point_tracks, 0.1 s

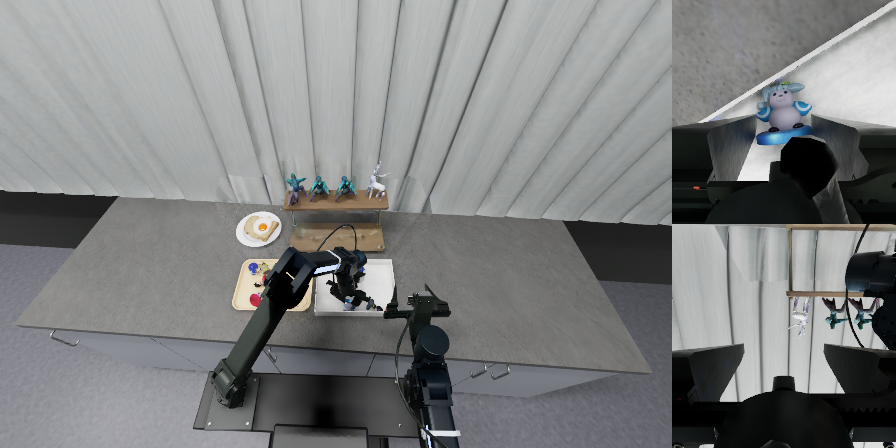R 212 183 768, -1 -73 68, -100 2 0, 84. L 51 294 999, 15 77 62, -82 -25 51, 45. Camera 987, 0 -63 -77
0: (420.3, 330.9, 0.687)
1: (429.2, 288.2, 0.768)
2: (392.5, 288.9, 0.769)
10: (345.7, 283.0, 0.925)
11: (342.3, 300.3, 1.016)
12: (357.4, 307.5, 0.983)

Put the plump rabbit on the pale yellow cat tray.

0: (420.3, 330.9, 0.686)
1: (429.2, 288.2, 0.768)
2: (392.5, 288.8, 0.768)
10: (345.3, 282.2, 0.918)
11: (347.1, 302.1, 0.997)
12: (351.9, 304.3, 0.987)
